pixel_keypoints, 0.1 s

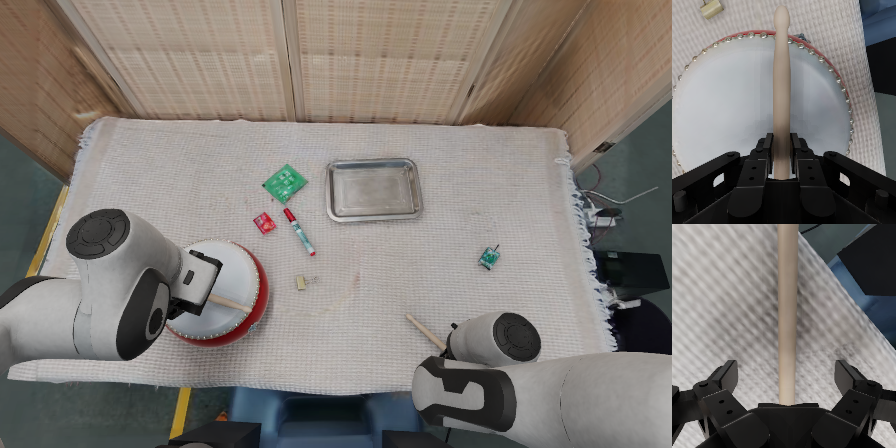R 257 288 826, -2 38 92, -68 67 -29, 85. L -279 135 716, -2 38 92, -30 88 -37, 15. Camera 889, 2 -38 -92

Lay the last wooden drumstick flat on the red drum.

R629682500 L335587506357616509362601501
